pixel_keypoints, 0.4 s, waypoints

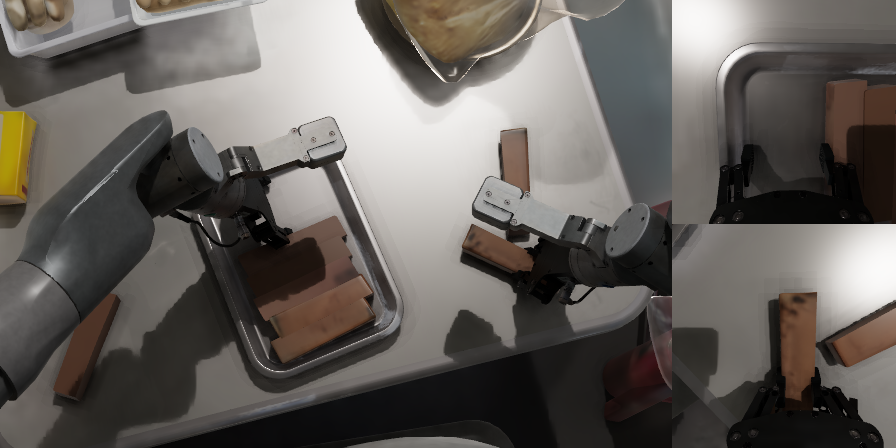R 221 47 1217, -31 8 95, 46 -86 22, 22. L -76 -19 1230, 31 10 94, 39 89 -23, 60. Camera 1210, 0 -25 -97

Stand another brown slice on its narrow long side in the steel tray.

R749552492686581493700540492 L390441471446507474421418473
